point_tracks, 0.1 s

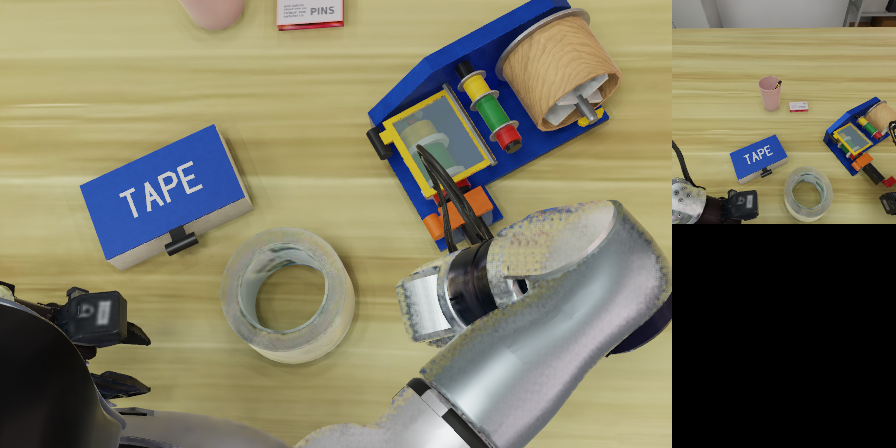R 209 82 829, 64 18 75, 11 94 -31, 48. L -168 119 833, 69 31 66, -9 -86 50, 39. Camera 877, -14 -30 -94
0: (511.9, 305.3, 0.739)
1: (575.6, 282.6, 0.840)
2: (590.4, 361.1, 0.819)
10: (10.4, 329.6, 0.754)
11: (138.4, 331.6, 0.848)
12: (137.9, 396.6, 0.818)

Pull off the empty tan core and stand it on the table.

0: (515.1, 305.2, 0.730)
1: (577.5, 278.8, 0.832)
2: (592.6, 358.0, 0.812)
10: (10.4, 329.5, 0.754)
11: (138.4, 331.1, 0.848)
12: (137.9, 396.9, 0.817)
